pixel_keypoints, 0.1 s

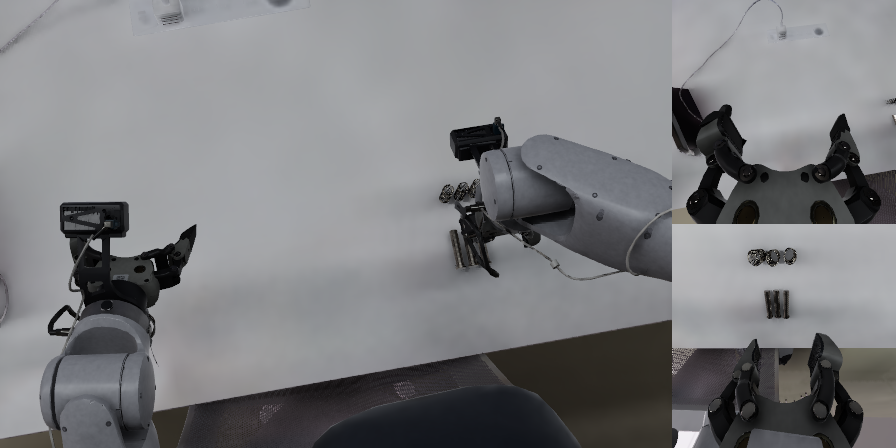R 213 11 1183, 0 23 97, 98 -18 4, 71. L -239 7 1070, -1 -66 75, 100 -3 -2, 121. Camera 1272, 0 -22 -97

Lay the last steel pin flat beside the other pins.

R676474491623516492695496492
